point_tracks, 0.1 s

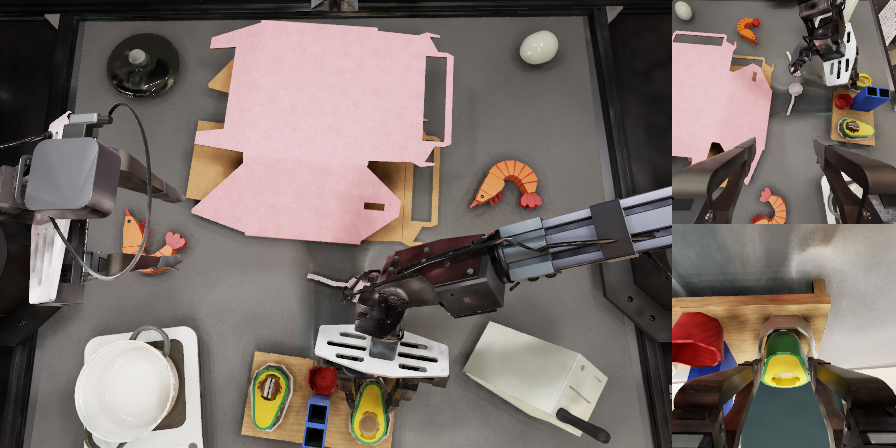R 44 222 608, -7 76 65, 99 15 -6, 35. L -156 3 459, 65 18 74, 1 97 -24, 51. Camera 698, -1 -24 -97
0: (384.1, 344.9, 0.530)
1: (349.1, 398.9, 0.610)
2: (393.3, 406.5, 0.606)
10: (26.7, 200.0, 0.370)
11: (167.0, 264.7, 0.450)
12: (172.4, 191.6, 0.468)

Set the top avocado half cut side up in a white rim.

0: (384.0, 344.6, 0.534)
1: (363.7, 400.8, 0.612)
2: (379.6, 403.4, 0.611)
10: (33.9, 199.7, 0.371)
11: (172.9, 265.1, 0.451)
12: (178.2, 190.7, 0.468)
